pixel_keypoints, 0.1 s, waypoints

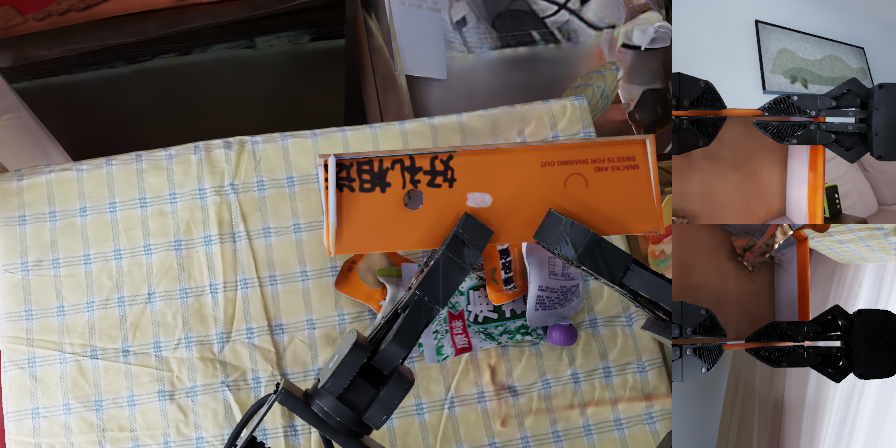R 160 4 726, -85 -52 -3, 2 2 -100, 6. L 100 8 725, 59 -81 0, -2 -2 100, 6. Camera 915, 0 -27 -96

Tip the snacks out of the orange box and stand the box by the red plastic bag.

R845695508716575474722590484 L542770518638586476643601486
